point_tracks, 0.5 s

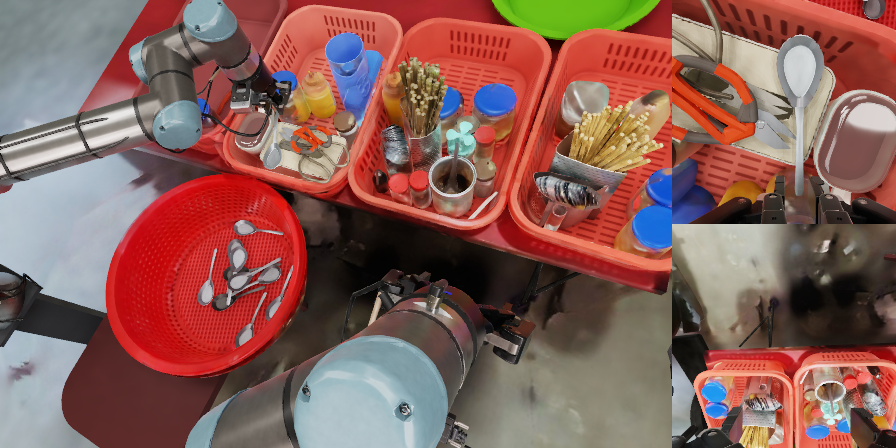R 144 81 532, 42 -8 90, -87 -32 37, 88. L -138 -260 1063, 23 26 94, -97 0 24, 23. Camera 973, -22 -37 -90
0: (441.0, 325.4, 0.423)
1: (512.7, 314.7, 0.512)
2: (419.5, 278.6, 0.552)
10: (253.1, 79.2, 0.950)
11: (265.5, 108.8, 1.068)
12: (283.4, 107.7, 1.057)

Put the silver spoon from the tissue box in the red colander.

10: (255.2, 82.0, 0.964)
11: (266.9, 110.9, 1.082)
12: (284.8, 109.9, 1.071)
